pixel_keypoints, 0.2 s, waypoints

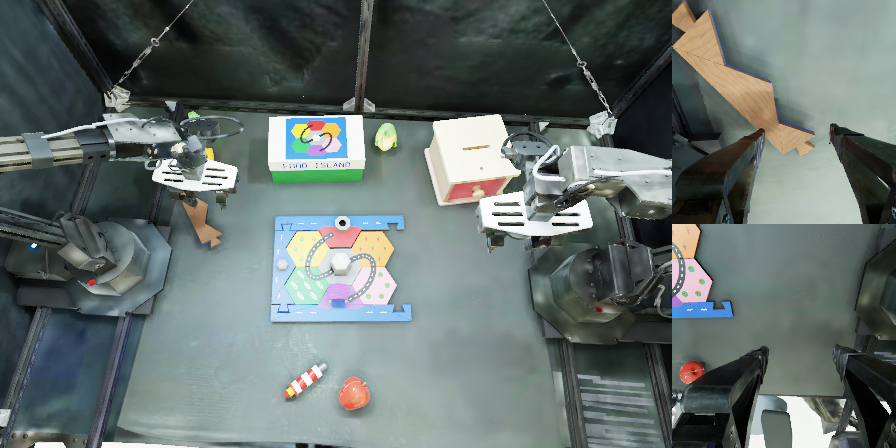R 275 36 707, -2 41 91, 100 2 1, 50. L -258 -41 906, 1 40 91, 100 8 -4, 50. Camera 890, 1 -41 -91

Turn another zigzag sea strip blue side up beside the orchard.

R705484500650533500696534500 L346416509383459511345463503
